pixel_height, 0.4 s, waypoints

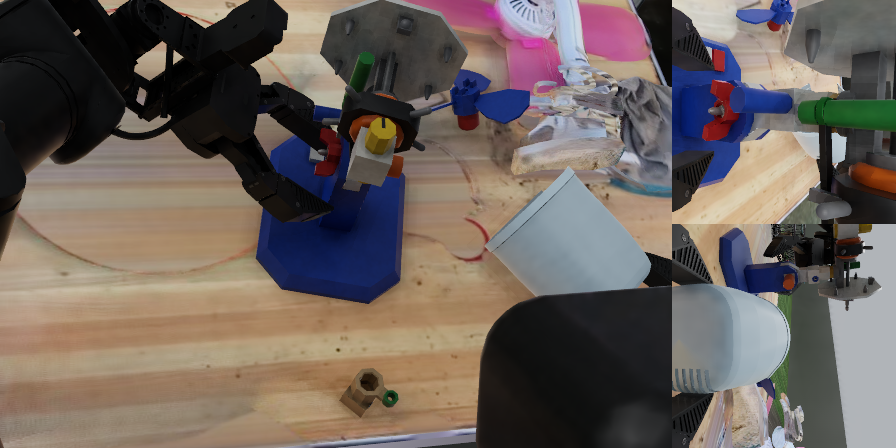R 443 801 457, -74 7 67, 68 3 74, 95. L 155 782 530, 81 59 -6, -7 0 -100, 76. Camera 850, 18 84 51, 98 -21 0

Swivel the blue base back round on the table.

R596280050500500499489 L346193051500500501462
